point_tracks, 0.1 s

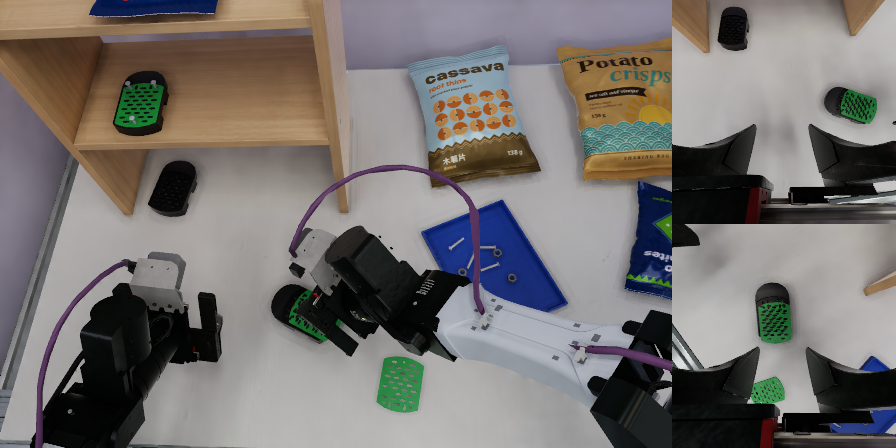R 10 122 818, -50 5 86, 53 -77 35, 73. L -211 132 815, 17 -46 87, 99 9 -14, 82. Camera 852, -8 -46 -88
0: (391.7, 315.4, 0.714)
1: (325.9, 334.8, 0.802)
2: (359.4, 282.1, 0.834)
10: (152.5, 372.3, 0.710)
11: (223.7, 319.3, 0.808)
12: (156.7, 311.3, 0.822)

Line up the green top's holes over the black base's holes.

0: (384.5, 320.6, 0.722)
1: (316.0, 338.3, 0.804)
2: (347.8, 284.7, 0.838)
10: (152.5, 372.4, 0.710)
11: (223.6, 319.5, 0.808)
12: (156.6, 311.4, 0.822)
